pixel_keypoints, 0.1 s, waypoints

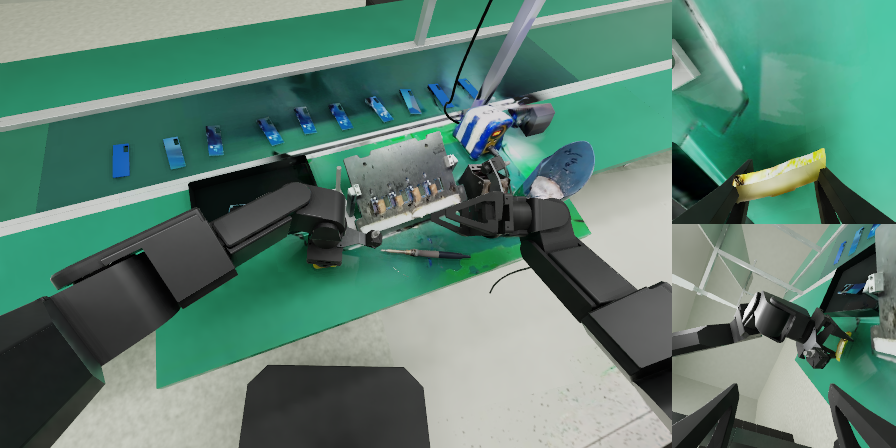R 189 -15 521, -100 -1 -1, -1 8 100, 69. L -24 66 645, -6 49 87, -6 87 -49, 46. Base. Camera 630, 3 -49 -87

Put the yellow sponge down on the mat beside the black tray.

R676490500619483495599492505 L493510508490565512491532502 B500500500
